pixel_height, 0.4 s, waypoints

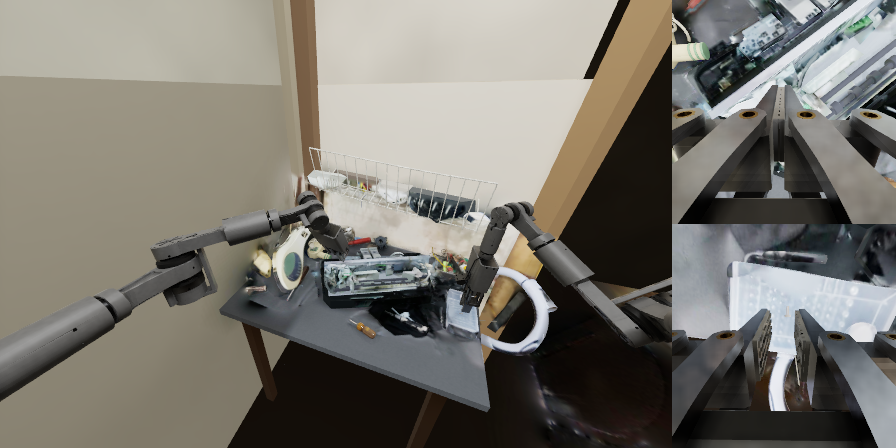R 409 593 502, 0 100 0, 26 0 97, 18. L 18 508 643, 28 87 41, 83 -1 -55, 0. Base. Camera 675, 0 50 87, 100 1 0

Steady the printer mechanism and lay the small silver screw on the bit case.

R468297115501500500502 L342257167500499500500 B500500500
